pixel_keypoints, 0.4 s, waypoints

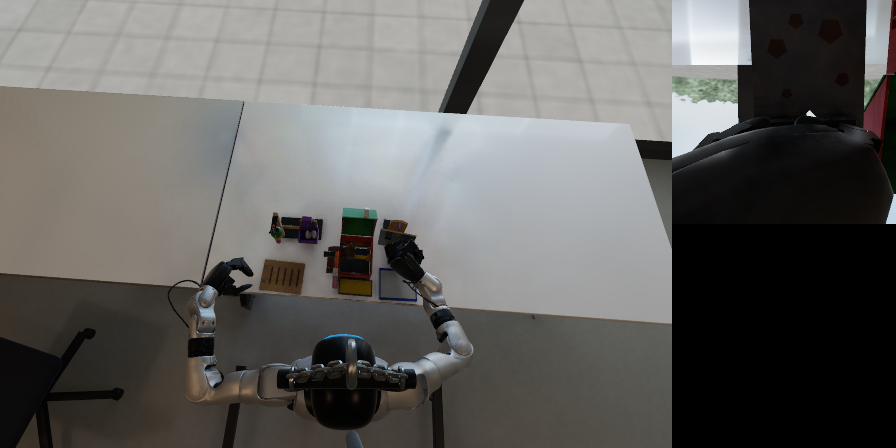R 210 49 1022, 18 -74 64, -98 -16 8, 19, tips -29 69 133, -27 92 125, -56 38 53. L -246 160 969, 87 19 46, -1 -91 41, 21, tips 29 68 127, 29 96 124, 58 42 50. Camera 1137, 0 -40 -92

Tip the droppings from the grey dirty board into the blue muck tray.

R568575499574525500568524499i500500500m500500500 L370576500415571502413596498t500501500i500499500
